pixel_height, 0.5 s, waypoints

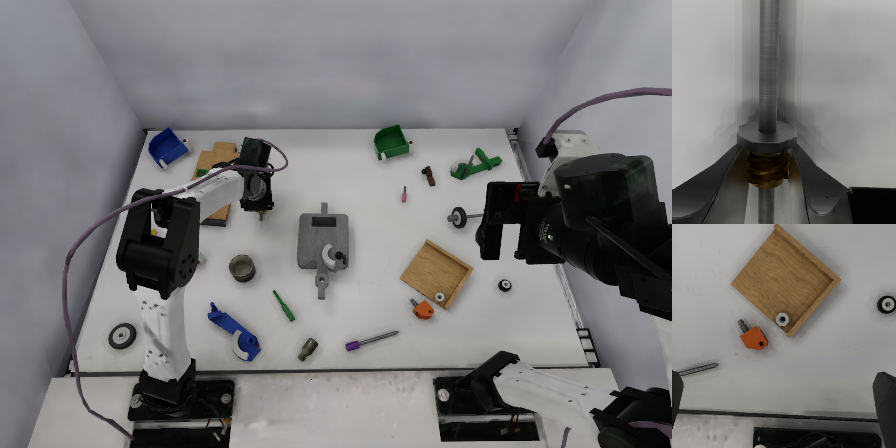R 261 475 281, -6 67 74, 100 4 6, 93. L -187 831 567, -4 86 51, 100 0 7, 20. Camera 852, 1 85 53, 100 -1 0

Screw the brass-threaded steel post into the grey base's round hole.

R514231382502500500500 L257192082502501498480
